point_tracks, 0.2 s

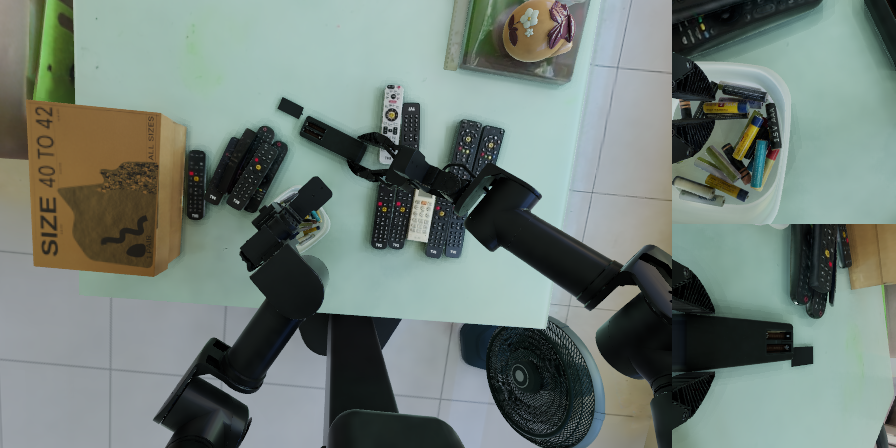R 50 -170 750, -74 -43 52, 43 -89 -11, 51. L -125 -21 756, -6 -19 98, 67 72 18, 16. Camera 788, 0 13 -99
0: (400.6, 168.7, 0.688)
1: (350.8, 165.4, 0.754)
2: (364.2, 137.6, 0.746)
10: (277.4, 224.7, 0.639)
11: (288.6, 220.4, 0.760)
12: (278.1, 209.5, 0.753)

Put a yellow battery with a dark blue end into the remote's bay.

0: (400.6, 168.8, 0.687)
1: (354.6, 157.5, 0.751)
2: (360.2, 145.8, 0.748)
10: (277.7, 223.8, 0.642)
11: (288.6, 219.2, 0.762)
12: (278.5, 208.7, 0.756)
